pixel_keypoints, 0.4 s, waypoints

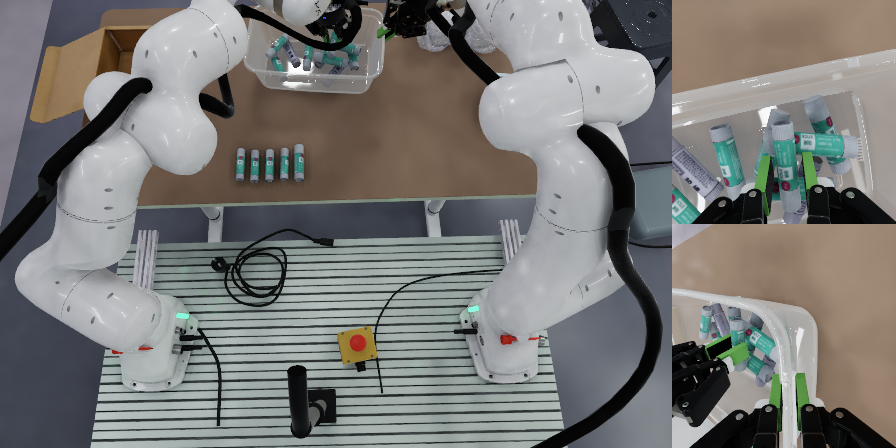R 120 -471 1137, -64 22 74, 77 27 58, 15. L -6 -466 1163, 8 18 98, 98 16 -11, 30. Camera 1006, 0 -34 -94

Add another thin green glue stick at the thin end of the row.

R585176500545214504551220496 L493184506501229507494228504
